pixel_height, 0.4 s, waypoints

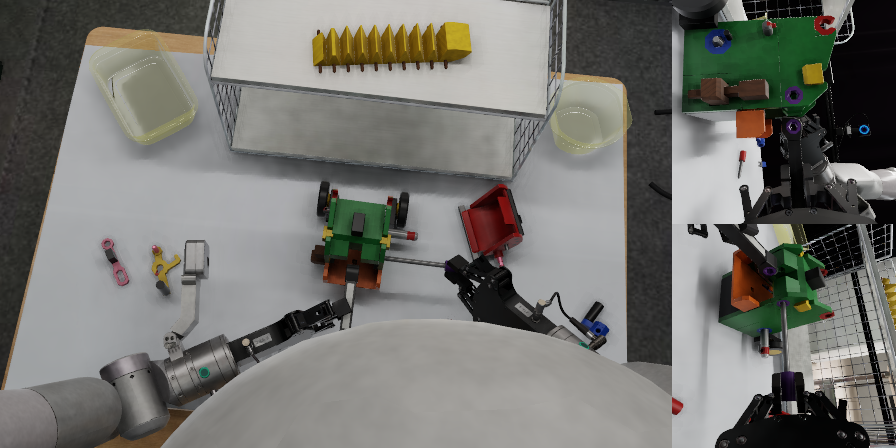R 147 929 252, -64 31 70, 7 -89 46, 12. L 4 935 207, 92 -1 39, 0 -100 -3, 11. Camera 1021, 0 95 32, 100 0 0

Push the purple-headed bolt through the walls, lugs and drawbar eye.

R454271092500500500488 L339310086500500500489
